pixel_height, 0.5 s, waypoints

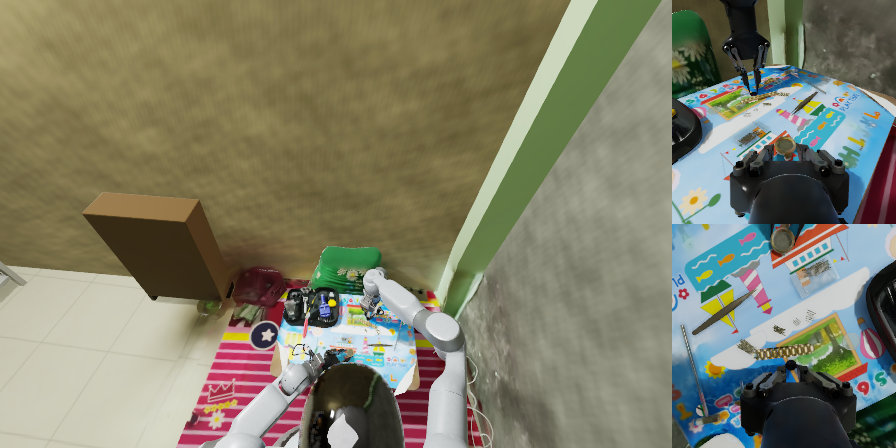R 183 1263 642, 1 100 0, -84 1 54, 16. L 85 1262 478, 67 54 51, 60 0 -80, 33. Camera 1274, 2 71 70, 100 -3 0

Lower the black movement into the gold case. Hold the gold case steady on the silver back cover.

R368317035499506500494 L349354012500500500495
